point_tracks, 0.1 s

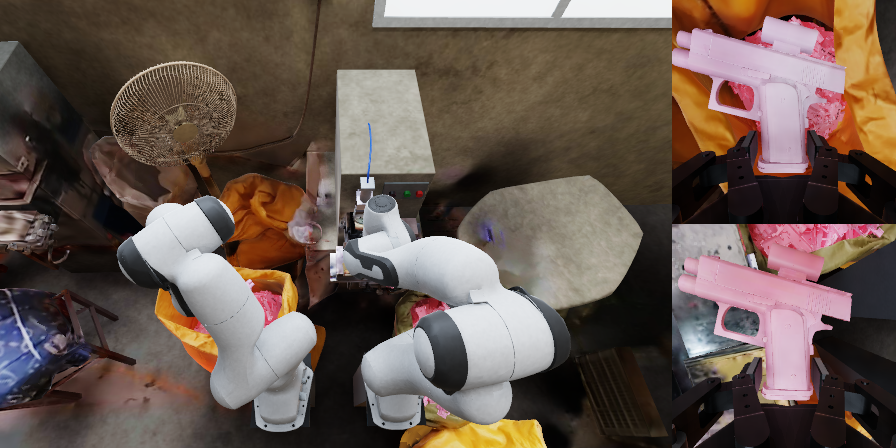R 127 137 1134, 4 57 82, -24 80 -55, 44. L -435 240 1299, -1 50 87, -49 75 -44, 44. Camera 1146, 2 -48 -88
0: (377.3, 247.2, 1.036)
1: (377.1, 258.1, 1.152)
2: (373.6, 275.4, 1.116)
10: (208.2, 276.9, 1.195)
11: (212.5, 296.3, 1.285)
12: (223.6, 281.8, 1.313)

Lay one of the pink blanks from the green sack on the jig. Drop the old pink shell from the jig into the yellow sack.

0: (364.3, 247.1, 1.041)
1: (363.3, 262.5, 1.147)
2: (363.1, 269.2, 1.134)
10: (209.1, 275.2, 1.196)
11: (216.7, 289.7, 1.296)
12: (220.9, 284.3, 1.306)
